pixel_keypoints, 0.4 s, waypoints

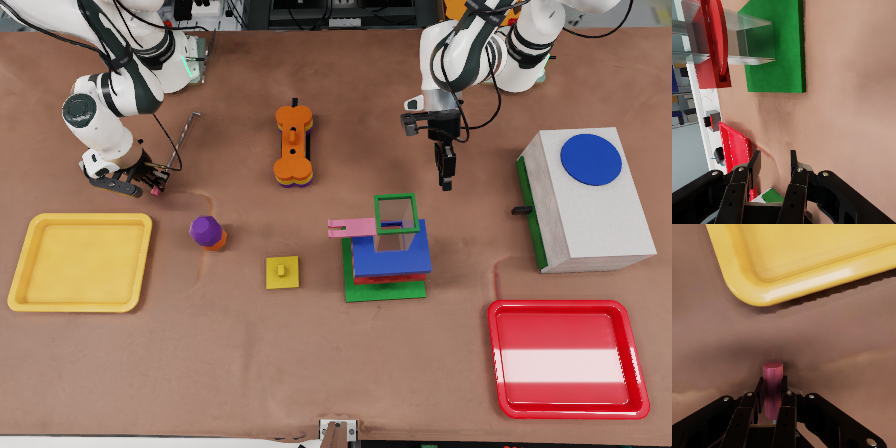R -497 -106 1145, 2 35 94, -96 -24 11, 22. L 268 -99 1006, 13 91 39, 5 -40 91, 36. Camera 1039, -2 -35 -93

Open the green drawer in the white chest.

R293397451319433457312431455 L663395449654439488659460509
